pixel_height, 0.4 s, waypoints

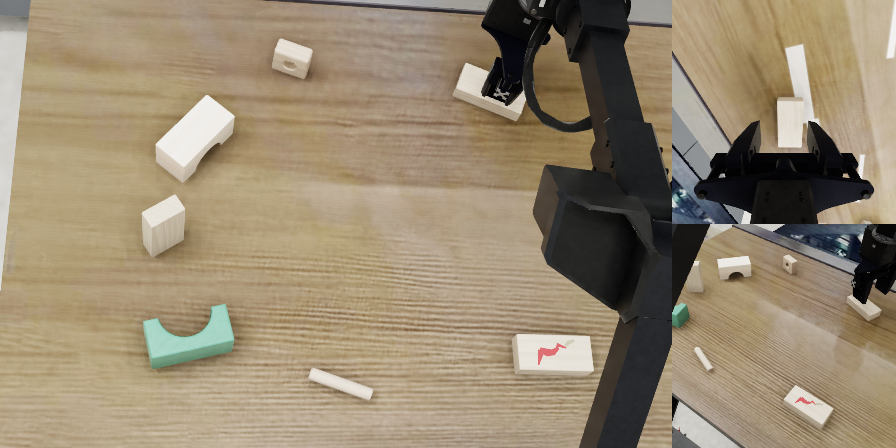R 246 696 459, 1 100 2, -34 2 -94, 46. Camera 738, 14 90 40, 99 -15 0

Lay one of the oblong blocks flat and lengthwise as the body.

R491089019497501502499
